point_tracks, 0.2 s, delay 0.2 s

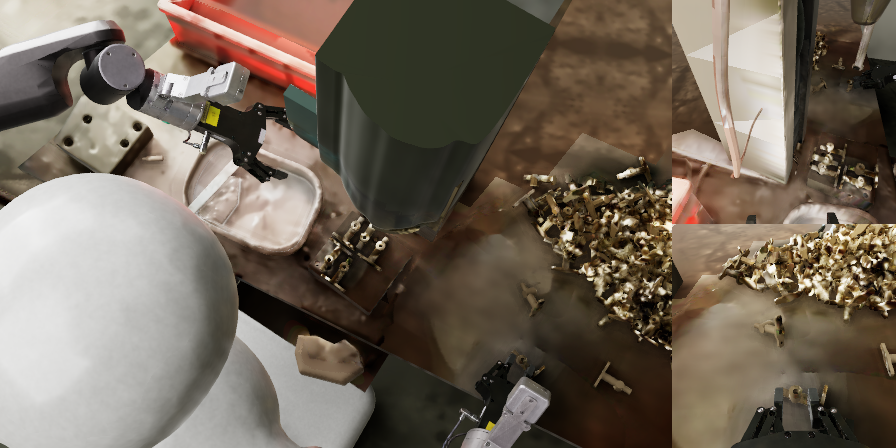R 266 213 1116, 47 -59 66, 85 52 -14, 23. L -75 -106 1080, 80 31 51, -21 95 -24, 68. Camera 1167, 0 -25 -97
0: (490.6, 433.2, 1.037)
1: (505.1, 361.7, 1.119)
2: (531.2, 377.8, 1.113)
10: (207.3, 116.4, 1.019)
11: (275.6, 177.8, 1.069)
12: (289.9, 120.3, 1.090)

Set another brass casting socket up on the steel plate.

0: (495.4, 424.8, 1.049)
1: (509.8, 354.5, 1.130)
2: (534.8, 369.7, 1.124)
10: (207.2, 116.6, 1.019)
11: (275.6, 178.0, 1.069)
12: (289.8, 120.1, 1.090)
